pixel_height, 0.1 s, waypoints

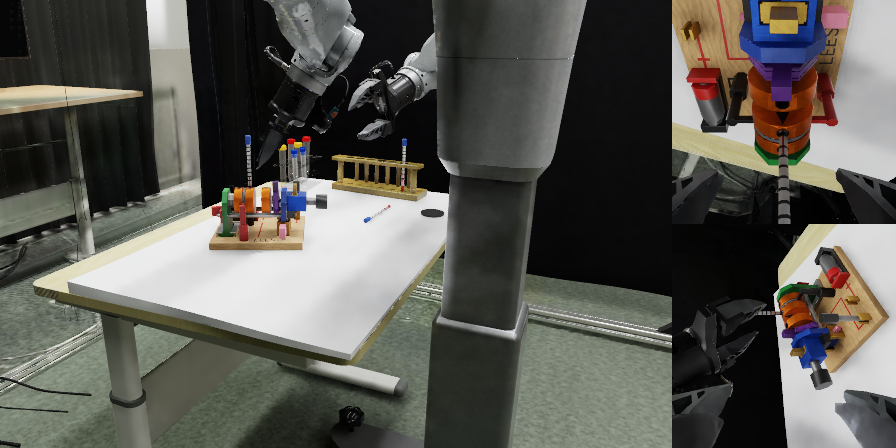R 50 183 1210, -68 37 -63, 26 93 27, 65. L -143 229 1047, -52 85 -1, 2 0 -100, 65. Camera 389, 0 32 95, 100 0 0

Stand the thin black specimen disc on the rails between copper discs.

R359121206500500500501 L261159159500500498501
